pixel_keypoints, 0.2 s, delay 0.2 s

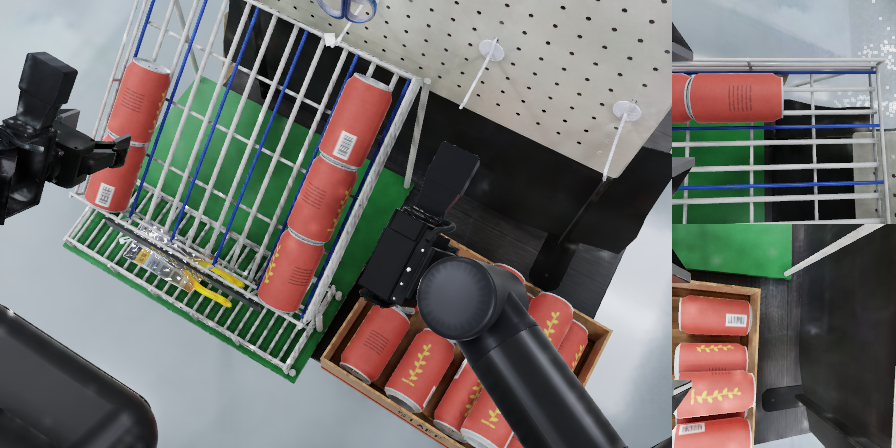R 120 37 924, 28 2 96, 85 46 -26, 71. L -310 -121 946, 26 -35 90, 90 43 -9, 71. Camera 1111, 0 -41 -91

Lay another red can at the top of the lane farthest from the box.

R631599554610595547667640543 L209399500294384500237342500
